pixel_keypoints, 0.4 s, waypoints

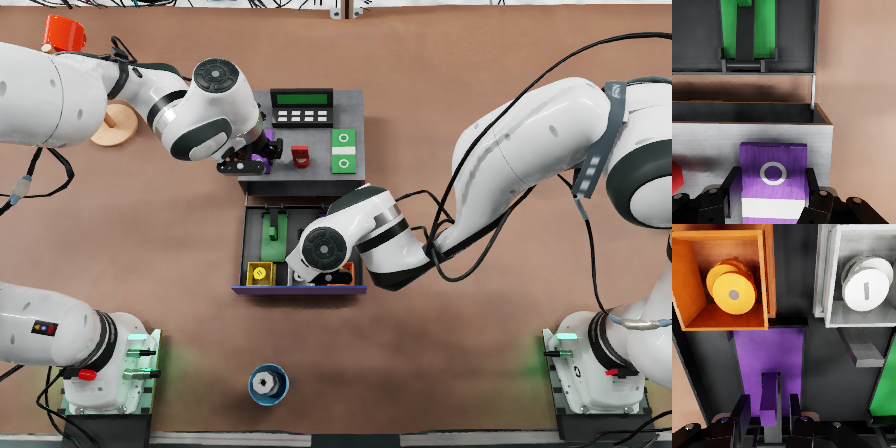R -13 19 1023, 2 -5 100, -100 0 2, 36. L -182 -149 1035, 1 26 97, -100 0 1, 55. Camera 1033, -1 -36 -93

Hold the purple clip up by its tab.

R492518500498512501490512500 L413372500417406500430406500
